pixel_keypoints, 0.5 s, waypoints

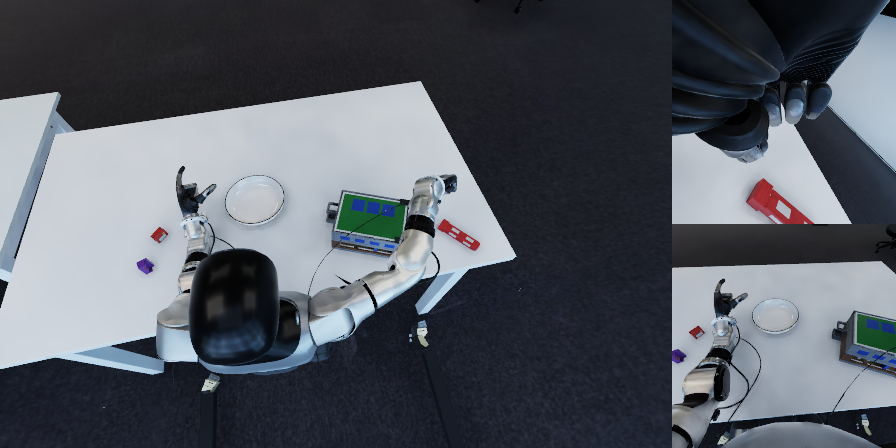R 283 -63 878, 36 66 66, -38 75 -54, 0, tips -8 -90 127, -9 -103 126, 0 -81 80, 14 -82 76, 29 -85 72. L -384 -128 899, 54 -82 20, -84 -51 20, 88, tips -18 37 135, -21 148 127, 0 80 79, 14 84 74, 31 84 74. Camera 831, 0 -50 -87

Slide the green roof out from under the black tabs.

R578411438570456465573464464 L339484500
